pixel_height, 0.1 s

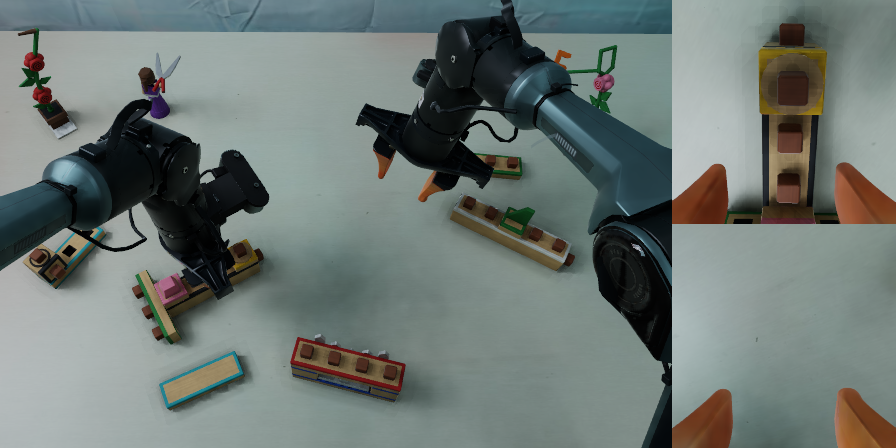R 102 599 396, -17 99 2, 89 16 -43, 53. L -146 636 299, 1 100 3, 53 1 -85, 54. Camera 706, 2 88 48, 100 -2 0

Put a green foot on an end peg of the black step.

R422166101496524503501 L203265065497499502499
